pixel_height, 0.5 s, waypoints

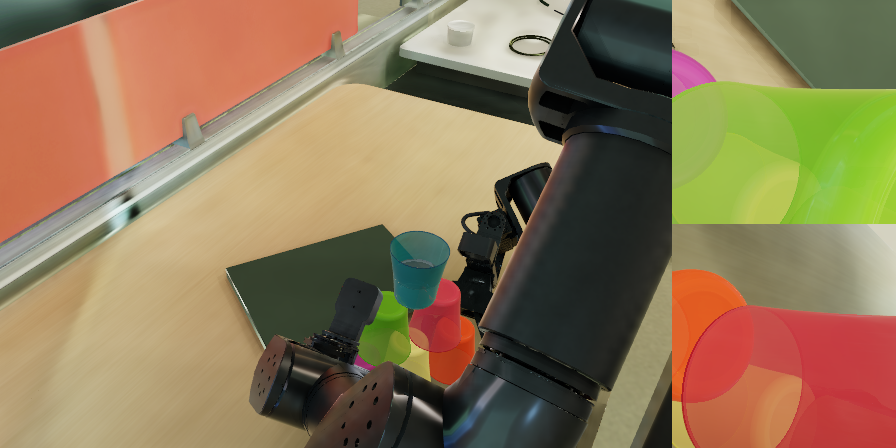R 177 745 688, -37 58 -72, -89 1 46, 75. L 39 745 641, 30 74 59, 88 2 -47, 74. Camera 762, 0 58 81, 100 0 0

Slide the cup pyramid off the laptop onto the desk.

R451361015499500502520 L361382017501499497520
